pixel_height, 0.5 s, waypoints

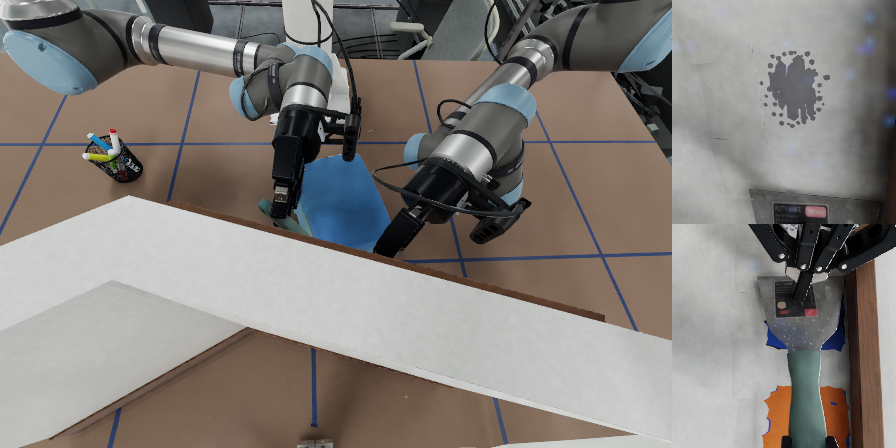R -59 352 174, -12 0 -99, 0 -100 1, 27. L 59 354 94, -65 21 -73, -14 -98 -16, 1. Camera 703, 5 91 42, 100 -5 0

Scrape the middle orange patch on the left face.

R260206351500500500474 L345263350500500500501
